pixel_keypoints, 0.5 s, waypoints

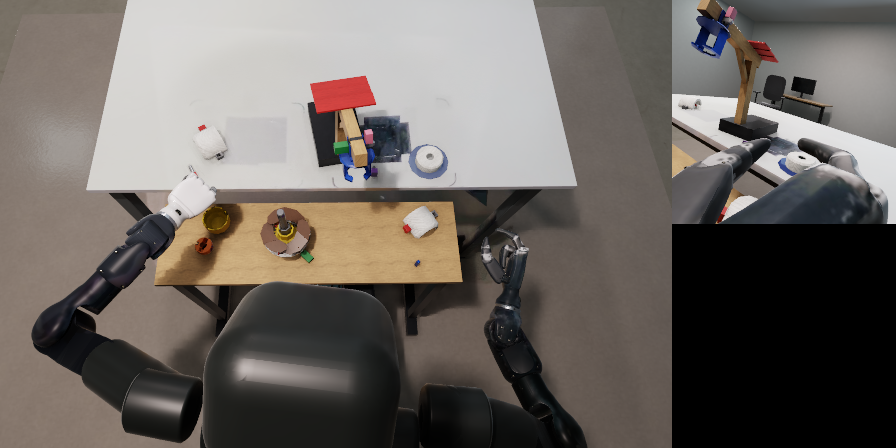R 351 24 1005, -58 -80 16, 81 -58 1, 21, tips -1 91 168, 6 136 173, -6 102 117, -26 105 118, -44 107 116. L -331 -63 1112, -13 -13 98, 73 -68 1, 24, tips -6 82 181, -5 130 184, 9 98 122, 27 101 123, 45 104 119. Camera 1085, 0 -37 -93

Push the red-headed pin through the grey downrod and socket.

R689581500646525500663507500i500499500r500500500l500500500 L370461591370428567352442559t500500500i500499500
